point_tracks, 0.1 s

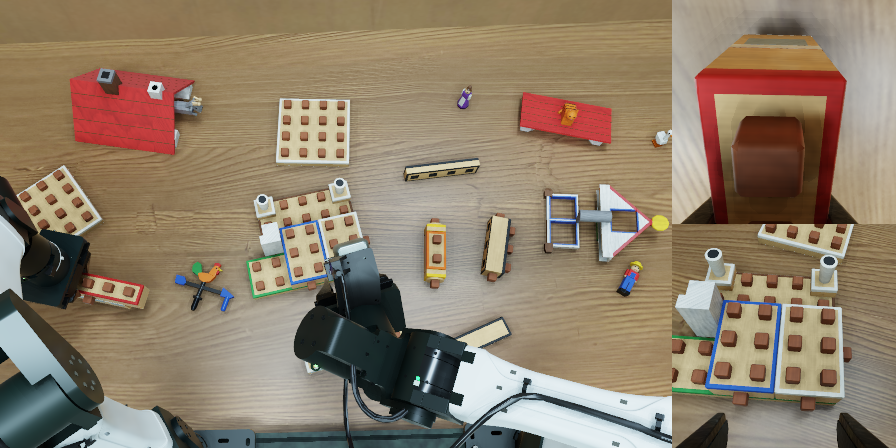R 13 77 755, -22 -45 86, 96 -28 10, 46. L -395 89 864, 1 34 94, 20 -92 34, 31. Camera 906, 0 -34 -94
0: (370.3, 338.4, 0.651)
1: (322.1, 289.2, 0.752)
2: (369.0, 275.1, 0.758)
10: (37.9, 260.3, 0.751)
11: (83.2, 266.8, 0.872)
12: (71.4, 298.8, 0.855)

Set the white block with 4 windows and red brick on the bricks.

0: (370.3, 338.5, 0.651)
1: (322.1, 289.2, 0.751)
2: (368.9, 275.1, 0.758)
10: (32.8, 234.7, 0.706)
11: (75.5, 249.5, 0.824)
12: (68.8, 262.0, 0.818)
